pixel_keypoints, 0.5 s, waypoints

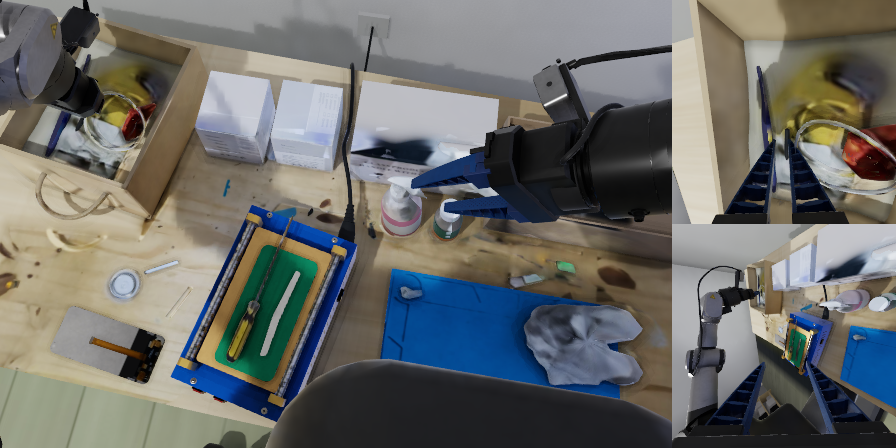R 104 -28 563, -75 8 65, 64 34 69, 59. L -402 -178 873, -14 6 99, 94 31 12, 16. Camera 848, 0 -32 -95

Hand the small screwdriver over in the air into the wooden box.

R724434500581434497623481502 L205270449249317456222304455
